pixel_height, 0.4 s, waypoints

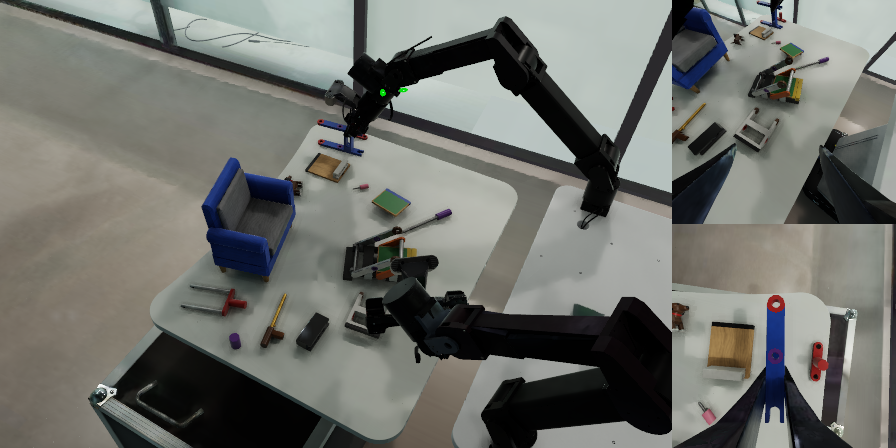R 28 961 1160, -45 87 19, 38 0 92, 18. L 126 893 605, -8 65 76, 99 0 10, 93. Camera 1024, 0 75 66, 100 0 0

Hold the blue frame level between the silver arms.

R358130096489503507482 L409296135499490482501
